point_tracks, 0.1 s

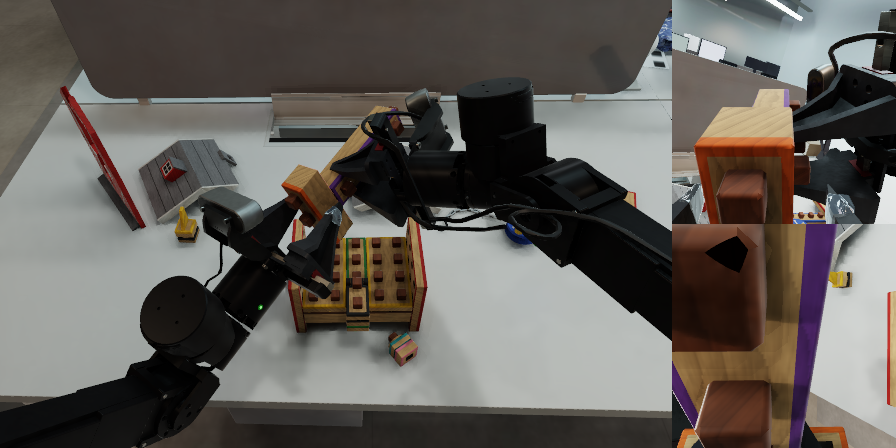R 11 -53 561, -82 -8 56, 42 59 69, 31. L -24 -18 546, 58 -77 28, 70 29 -66, 60. Camera 701, -3 -64 -77
0: (445.2, 180.7, 0.494)
1: (336.1, 162.1, 0.543)
2: (354.2, 191.7, 0.579)
10: (246.4, 294.9, 0.512)
11: (339.8, 217.5, 0.519)
12: (291.7, 198.3, 0.572)

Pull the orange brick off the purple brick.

0: (445.2, 180.7, 0.494)
1: (341.9, 171.6, 0.554)
2: (348.9, 183.1, 0.568)
10: (248.9, 294.0, 0.515)
11: (342.8, 218.2, 0.523)
12: (294.7, 199.3, 0.576)
